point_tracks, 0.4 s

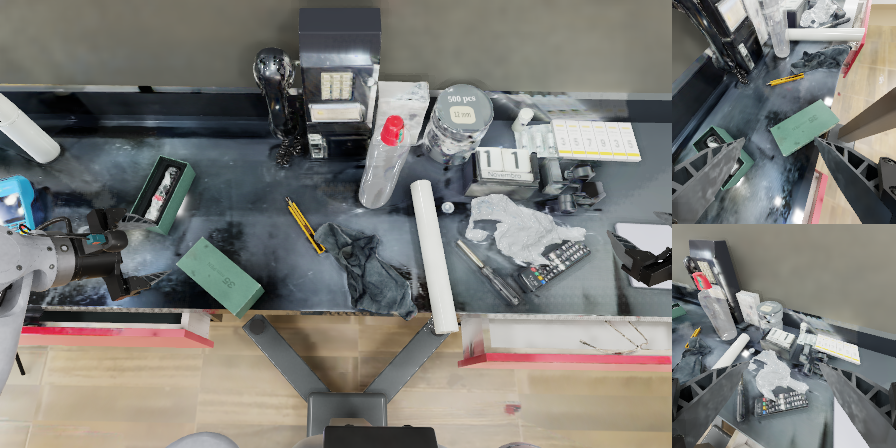R 453 3 678, -29 -53 79, 93 -34 11, 82. L -302 44 757, 52 -5 85, 38 91 -17, 83. Camera 899, 0 -35 -94
0: (713.3, 275.5, 0.583)
1: (607.7, 237.3, 0.673)
2: (666.0, 214.3, 0.684)
10: (84.9, 258.7, 0.654)
11: (165.5, 278.7, 0.748)
12: (146.4, 222.5, 0.766)

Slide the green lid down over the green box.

10: (111.2, 250.7, 0.678)
11: (175.5, 286.5, 0.770)
12: (175.1, 227.8, 0.791)
